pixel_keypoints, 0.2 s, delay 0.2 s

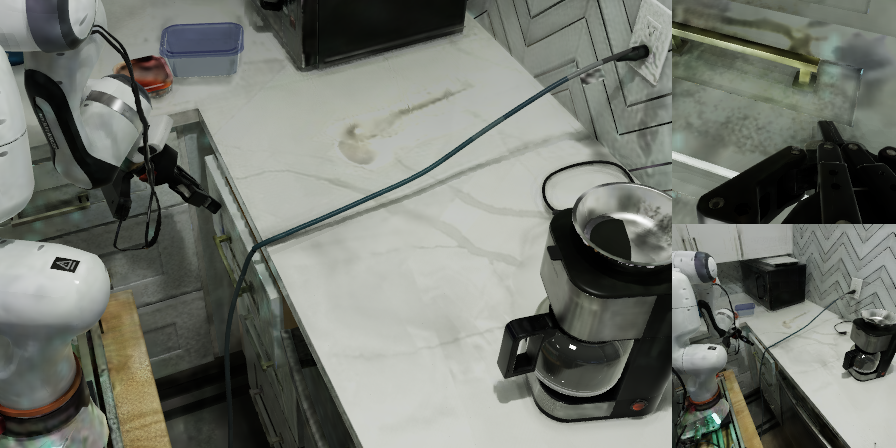R -221 -32 1503, 65 53 55, -38 -40 84, 0. Camera 940, 0 -71 -70

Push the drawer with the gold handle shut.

R339413504389472505387466505
